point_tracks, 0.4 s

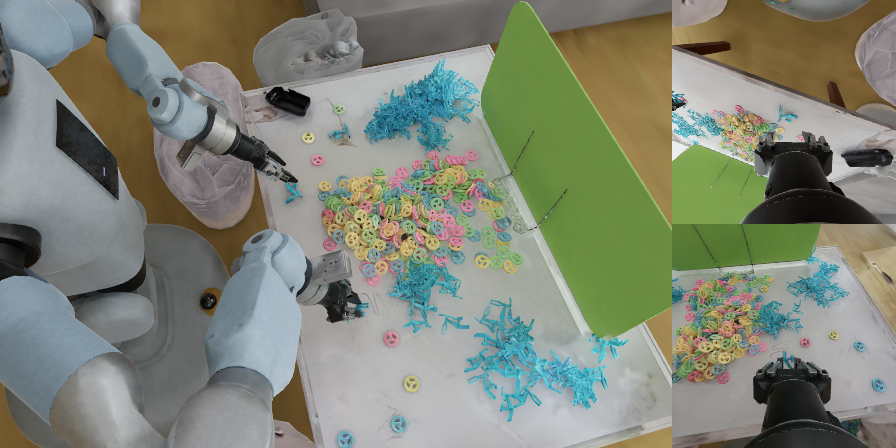R 46 166 992, 47 36 81, 11 88 -46, 23. L -105 -115 1126, 60 28 75, -47 -64 61, 63. Camera 1005, 0 -46 -89
0: (330.3, 293.9, 0.896)
1: (358.3, 298.9, 1.002)
2: (361.3, 320.0, 0.983)
10: (249.3, 150.9, 1.036)
11: (281.1, 161.4, 1.151)
12: (296.5, 183.1, 1.100)

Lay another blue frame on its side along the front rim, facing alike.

0: (323.7, 308.7, 0.870)
1: (350.1, 306.6, 0.980)
2: (355.9, 320.8, 0.968)
10: (256.7, 127.1, 1.060)
11: (295.6, 145.9, 1.157)
12: (304.5, 157.8, 1.112)
